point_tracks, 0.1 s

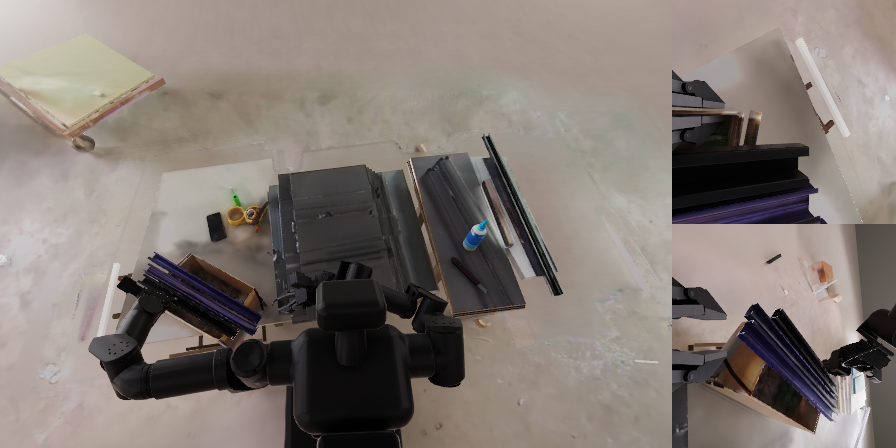R -186 281 1243, -83 43 35, -19 -81 56, 34. L -682 303 1339, -42 26 87, 45 -77 45, 8. Camera 1265, 0 -50 -86
0: (310.5, 291.4, 1.200)
1: (283.8, 311.2, 1.228)
2: (282.3, 296.9, 1.258)
10: (155.1, 301.8, 1.235)
11: (158.2, 300.9, 1.345)
12: (153.2, 307.4, 1.332)

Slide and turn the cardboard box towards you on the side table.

0: (310.4, 291.4, 1.200)
1: (283.8, 311.1, 1.228)
2: (282.3, 297.0, 1.257)
10: (155.3, 302.0, 1.236)
11: (158.1, 301.5, 1.346)
12: (153.6, 307.2, 1.335)
